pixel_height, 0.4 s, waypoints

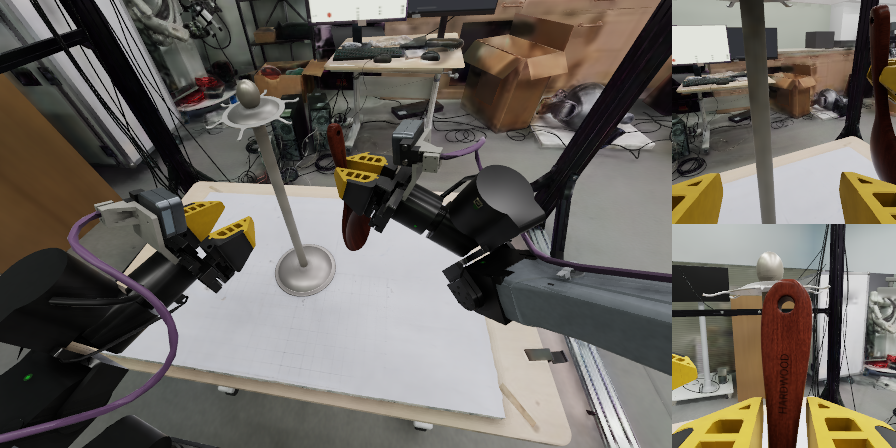R -3 225 307, -83 -29 48, 50 1 87, 17. L -166 255 257, 56 -7 83, 83 0 -56, 54. Camera 555, -6 74 67, 100 8 0

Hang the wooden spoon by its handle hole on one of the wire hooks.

R346169330500500500483 L222204327503503498501
